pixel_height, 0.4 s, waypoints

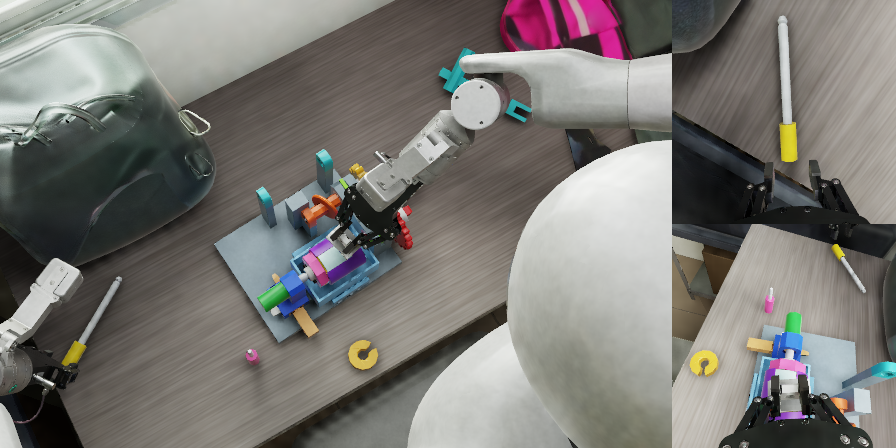R 14 1065 340, -64 60 -49, -69 -16 70, 17. L -387 1161 188, 8 97 21, 90 2 -43, 33. Camera 1220, 0 95 32, 100 0 0

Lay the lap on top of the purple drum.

R337242142487511500483 L057364059500500500501
